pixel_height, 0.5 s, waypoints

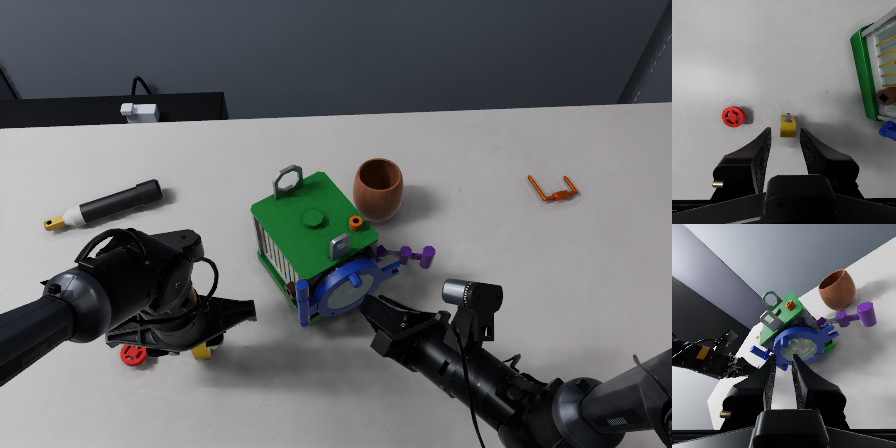R 50 604 319, -66 24 72, 62 71 34, 21. L -175 666 306, -4 99 15, 98 1 20, 37. Camera 719, 0 81 59, 100 0 0

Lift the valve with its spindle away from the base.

R379307114500500500499 L200346022503500499501
